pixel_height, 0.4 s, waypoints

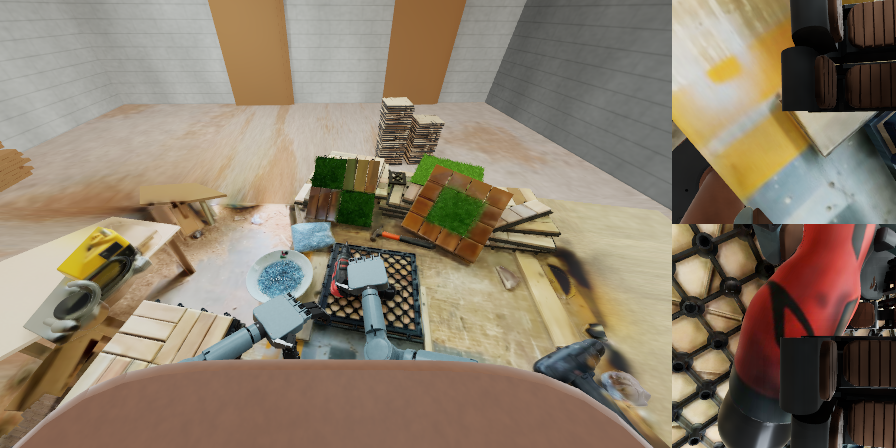R 76 657 415, 10 99 -2, -38 2 -92, 44, tips -71 -71 109, -81 -127 117, -58 -138 114, -14 -79 55, 5 -92 52. L -91 667 241, -2 97 -26, 41 24 88, 116, tips -78 56 118, -105 187 106, -79 197 103, -12 82 61, 8 92 53. Base. Camera 711, 0 68 73, 100 -1 0

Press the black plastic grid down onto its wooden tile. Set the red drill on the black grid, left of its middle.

R358285045501500500481t500499500m500500500r500500500l500500501 L301341042500500501504t500501500i500500500m500500500r500500500l500500500
